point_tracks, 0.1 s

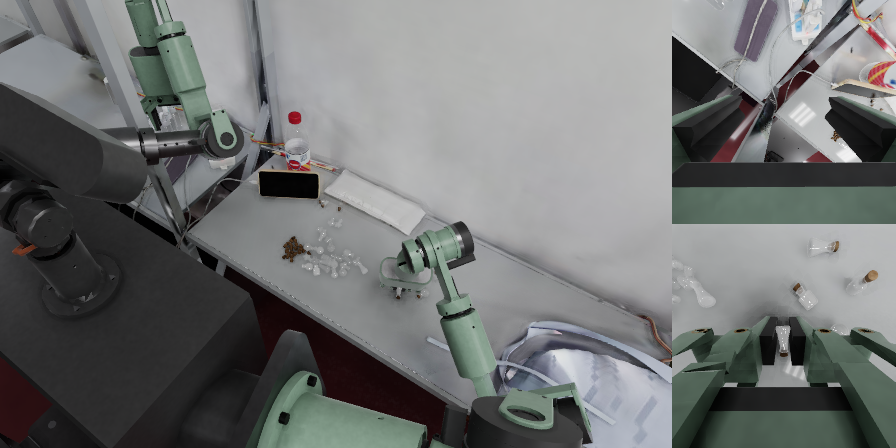R 145 141 1083, 6 27 96, 98 14 -11, 12. L -365 -225 1100, 0 63 78, 99 -10 9, 75. Camera 953, 0 -63 -78
0: (403.4, 277.1, 0.968)
1: (392.7, 284.4, 1.085)
2: (406.5, 286.6, 1.082)
10: (164.3, 82.3, 1.007)
11: (199.6, 125.2, 1.104)
12: (157.6, 128.7, 1.095)

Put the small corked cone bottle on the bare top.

0: (404.0, 277.3, 0.967)
1: (390.2, 284.3, 1.085)
2: (410.0, 287.3, 1.080)
10: (166.9, 83.6, 1.008)
11: (193.6, 127.2, 1.103)
12: (168.6, 129.1, 1.098)
